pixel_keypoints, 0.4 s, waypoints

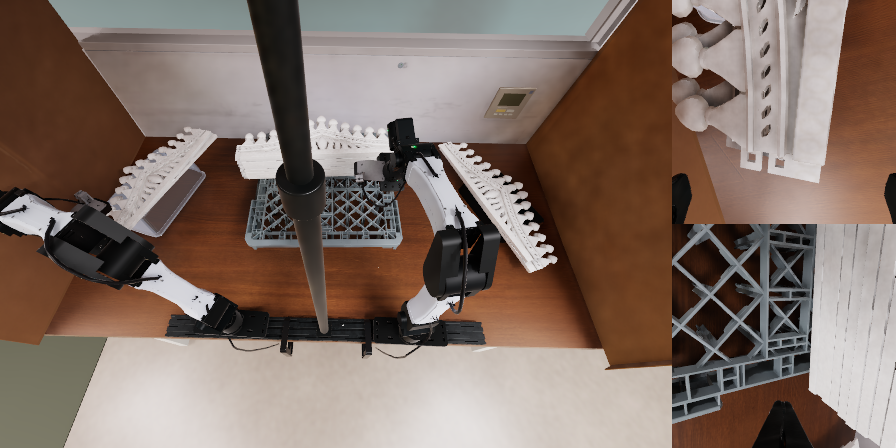R 135 -138 830, -14 1 99, -4 -100 0, 0. L -656 41 770, -15 24 96, 94 33 7, 93. Camera 863, 0 -50 -86

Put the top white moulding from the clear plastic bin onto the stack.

R560418500546435500545425500 L226518523284539518242521524
